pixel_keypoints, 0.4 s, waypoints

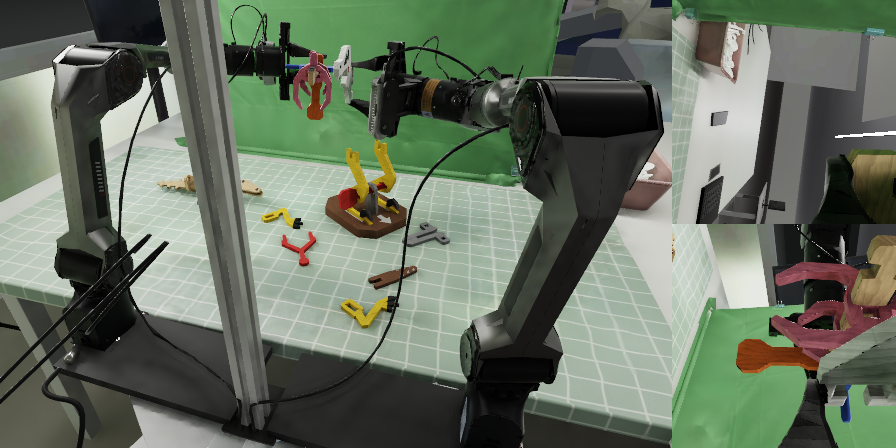R 34 -233 719, -77 -32 55, 2 -87 -48, 56. L -33 -324 869, 97 -4 22, 6 -89 -44, 24. Camera 531, 0 -84 -54

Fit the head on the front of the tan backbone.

R575294479508293452508261479 L424258500484253506483269494
